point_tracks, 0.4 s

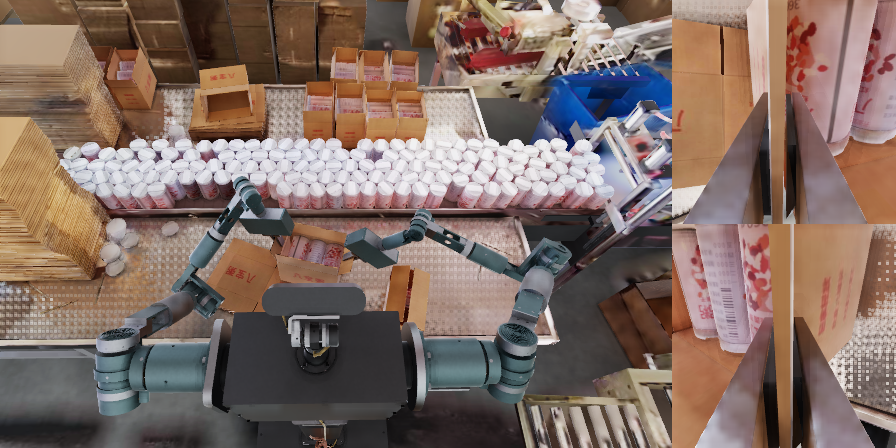R 37 110 1254, -65 29 70, 73 51 46, 3. L -186 59 1273, 26 59 77, 94 4 -35, 3. Camera 1314, 2 -54 -84
0: (373.7, 248.4, 1.170)
1: (344.9, 256.0, 1.249)
2: (349.9, 259.3, 1.260)
10: (265.6, 220.1, 1.181)
11: (283.1, 241.9, 1.269)
12: (277.0, 241.5, 1.277)

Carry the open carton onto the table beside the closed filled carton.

0: (381.5, 245.3, 1.176)
1: (352.4, 253.3, 1.255)
2: (356.7, 256.2, 1.264)
10: (272.9, 218.7, 1.185)
11: (289.5, 240.4, 1.274)
12: (284.1, 240.2, 1.281)
